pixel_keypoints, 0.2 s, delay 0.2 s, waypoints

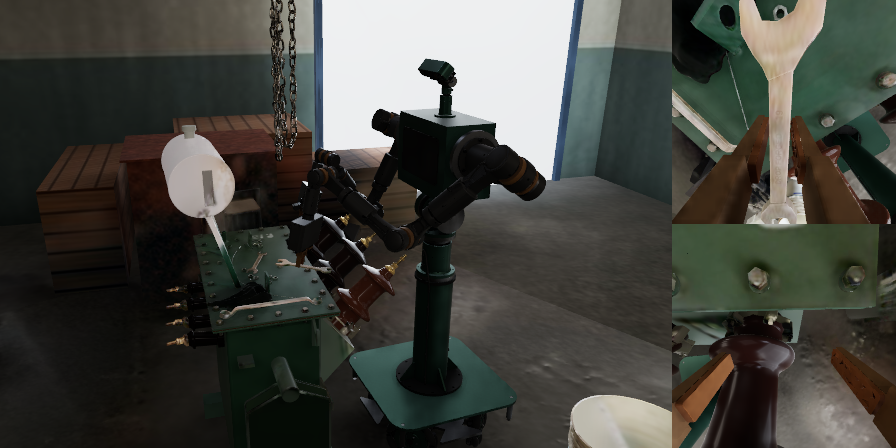R -133 -8 2340, -27 93 25, -31 -33 89, 72. L -113 119 1849, -19 93 33, 40 -24 89, 14. Camera 838, 0 -94 -34

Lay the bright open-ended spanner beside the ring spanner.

R474454501 L473506498467559490467562496
